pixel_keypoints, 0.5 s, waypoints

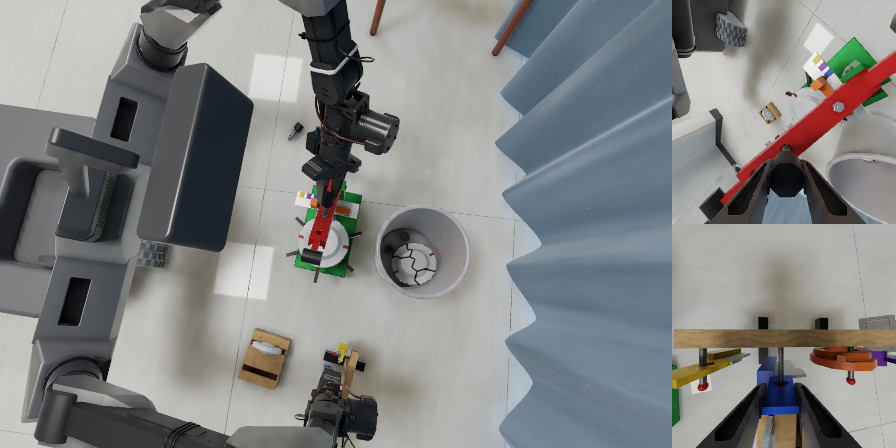R -23 397 831, 0 21 98, -27 94 -20, 28. L -17 -54 703, -15 76 63, 75 -33 58, 26. Camera 1080, 0 -16 -99

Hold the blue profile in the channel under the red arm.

R483767500487738496485752503 L500380498495458488488462510
